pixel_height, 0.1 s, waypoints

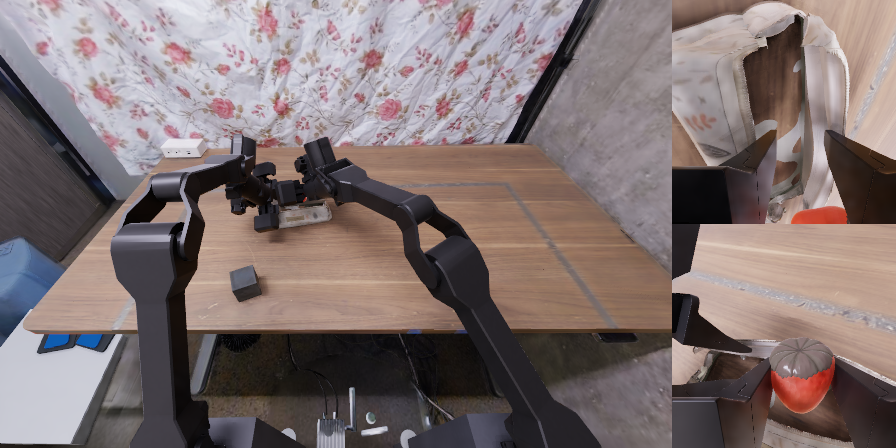R -106 467 568, -52 60 61, 84 23 50, 33. L -174 502 556, 26 84 48, -11 -47 87, 31. Camera 545, -1 73 69, 100 1 0

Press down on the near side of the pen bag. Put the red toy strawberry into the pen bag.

R301195070500500500494 L279204044499499500501
